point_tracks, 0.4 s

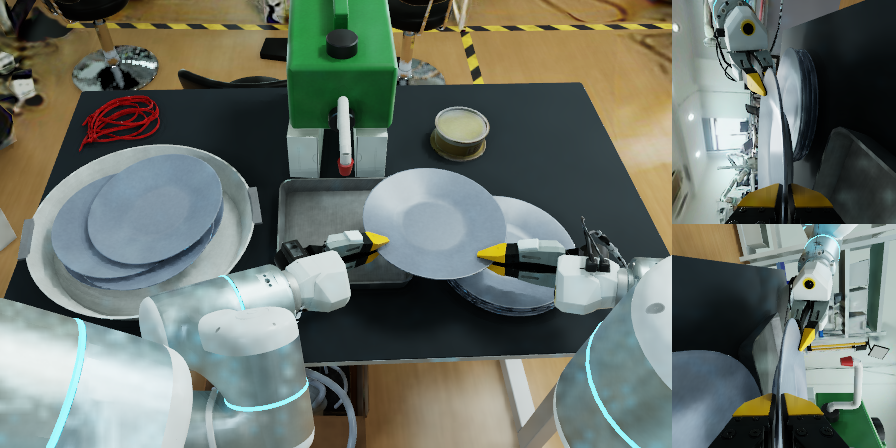R 242 55 924, -94 -5 34, -19 -74 -64, 4. L 75 33 937, 83 -21 51, -22 72 66, 3. Camera 845, 1 -63 -78
0: (563.3, 263.3, 0.884)
1: (484.5, 262.8, 0.932)
2: (484.1, 252.7, 0.917)
10: (320.0, 261.5, 0.876)
11: (379.6, 248.6, 0.945)
12: (383.5, 238.8, 0.930)

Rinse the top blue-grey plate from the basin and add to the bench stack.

0: (581.3, 264.5, 0.883)
1: (501.4, 264.5, 0.930)
2: (501.2, 255.9, 0.917)
10: (339.1, 262.2, 0.873)
11: (397.1, 249.3, 0.943)
12: (400.9, 240.9, 0.930)
